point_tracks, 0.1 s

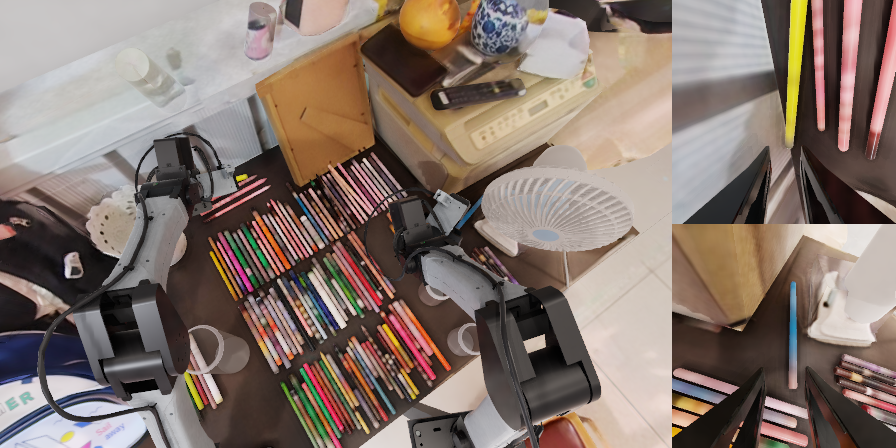R 246 9 808, 59 -24 77, 76 50 -42, 39. L -327 -79 829, -28 -14 95, 31 93 22, 30. Camera 793, 0 -38 -93
0: (425.4, 243.2, 0.715)
1: (435.3, 221.4, 0.820)
2: (458.7, 234.6, 0.796)
10: (186.4, 192.2, 0.715)
11: (196.8, 199.7, 0.835)
12: (188.1, 178.8, 0.823)

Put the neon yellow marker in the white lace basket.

0: (425.7, 243.1, 0.721)
1: (437.2, 221.5, 0.825)
2: (459.7, 234.6, 0.800)
10: (186.0, 191.0, 0.723)
11: (196.4, 198.5, 0.843)
12: (187.6, 178.1, 0.832)
